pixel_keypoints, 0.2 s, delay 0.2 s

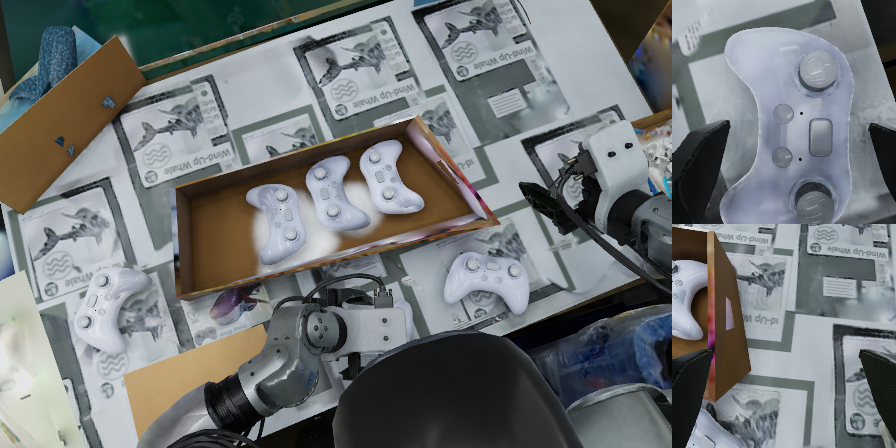R 264 -61 640, -35 -45 82, 89 -42 15, 80. L 47 152 730, 52 21 83, 3 96 -26, 80. Camera 771, 0 -27 -96

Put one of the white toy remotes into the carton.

R800490500682451500755398501 L488660503535693513533642494
